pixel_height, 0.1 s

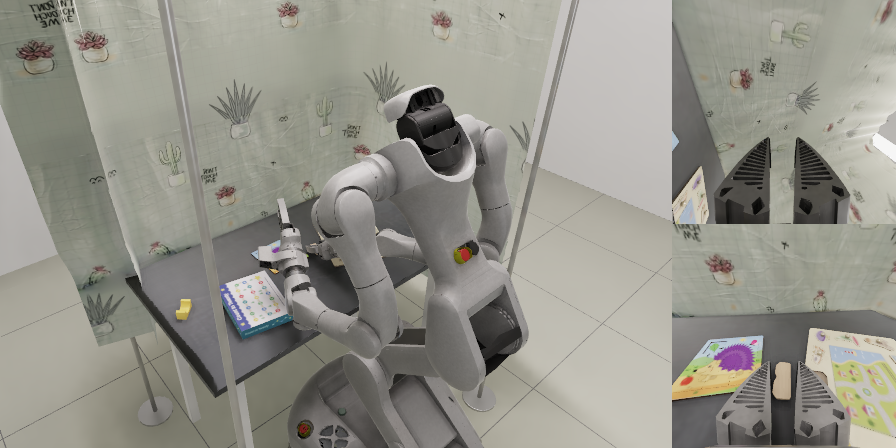R -72 1083 1451, -46 52 72, 84 0 55, 46. L -171 872 1362, -22 -31 92, 9 -95 -30, 45. Base. Camera 1103, 0 56 83, 100 0 0

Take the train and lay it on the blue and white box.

R315246019500500500501 L281208231500500500501 B500500500
